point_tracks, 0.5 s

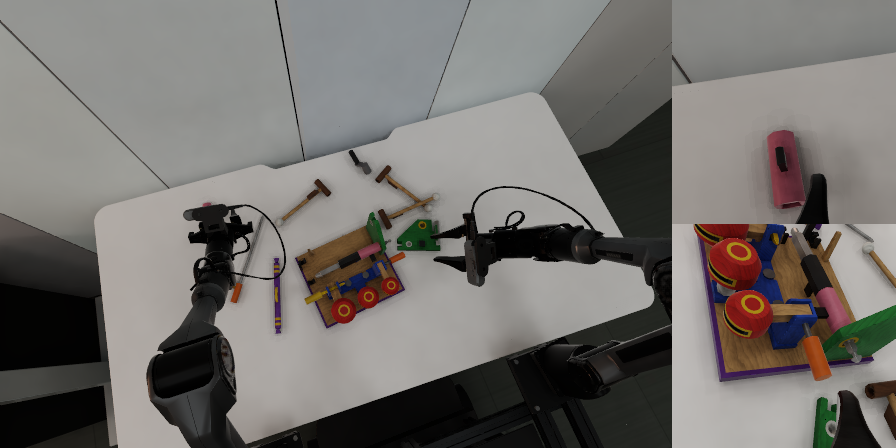R 224 52 791, -81 5 58, -14 -98 -11, 44. L -280 -21 897, -20 -56 81, 98 -18 11, 44. Camera 916, 0 -31 -95
0: (497.3, 247.1, 0.721)
1: (440.1, 261.8, 0.795)
2: (437.0, 233.4, 0.787)
10: (220.1, 244.8, 0.800)
11: (236.1, 213.3, 0.900)
12: (210.1, 217.9, 0.893)

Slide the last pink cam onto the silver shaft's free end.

0: (497.3, 247.2, 0.721)
1: (440.1, 261.9, 0.795)
2: (436.9, 233.5, 0.787)
10: (214.3, 253.3, 0.825)
11: (226.1, 217.8, 0.918)
12: (201.4, 225.0, 0.911)
